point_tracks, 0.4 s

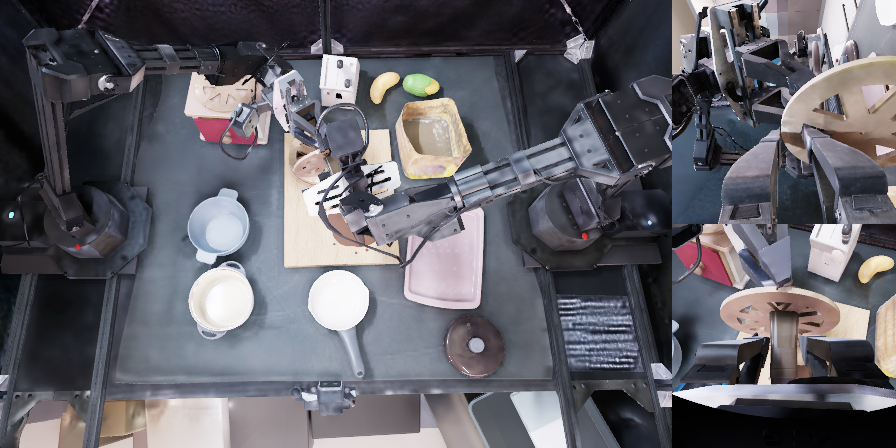R 1 -90 762, -25 -44 86, 94 -32 12, 24. L -18 -135 754, 54 80 -27, 1 32 95, 16. Camera 874, -1 -32 -95
0: (357.0, 198.8, 0.658)
1: (324.6, 175.8, 0.760)
2: (348.6, 168.1, 0.765)
10: (289.8, 94.1, 0.787)
11: (325.9, 149.6, 0.771)
12: (325.3, 139.3, 0.737)

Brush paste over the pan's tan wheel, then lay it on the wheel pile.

0: (363.3, 209.0, 0.656)
1: (336.4, 182.1, 0.758)
2: (347.3, 178.6, 0.761)
10: (288.5, 91.3, 0.785)
11: (324.8, 145.5, 0.766)
12: (324.6, 140.2, 0.747)
